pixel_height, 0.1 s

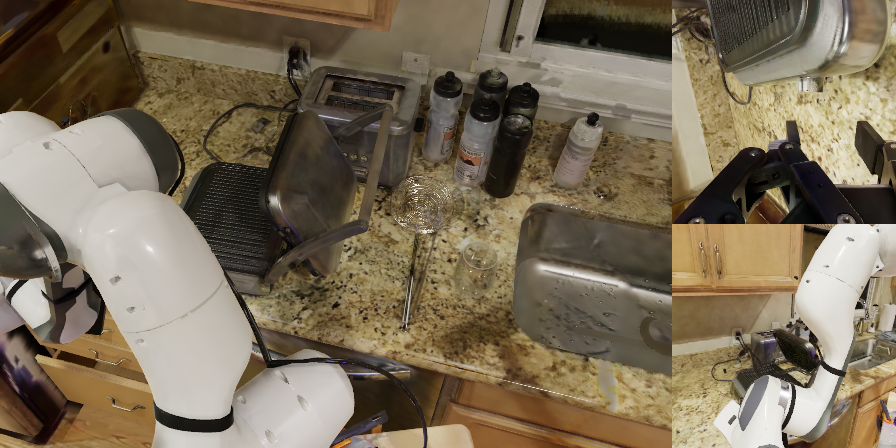R -423 947 729, 37 51 78, -28 86 -43, 46. Camera 1046, 0 77 64, 100 0 0

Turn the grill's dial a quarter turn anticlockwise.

R127249089502501500501
